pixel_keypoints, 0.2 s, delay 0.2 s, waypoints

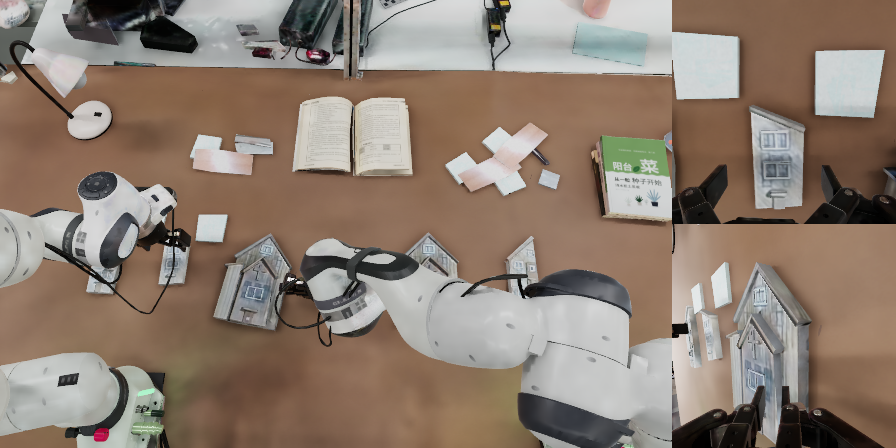R -120 159 1079, -69 14 71, 70 38 61, 19. L -431 61 1125, 1 38 93, 100 1 -2, 87. Camera 1129, -1 -38 -93

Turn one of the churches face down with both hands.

R484594500444593498458601502 L318516501366546480327550504
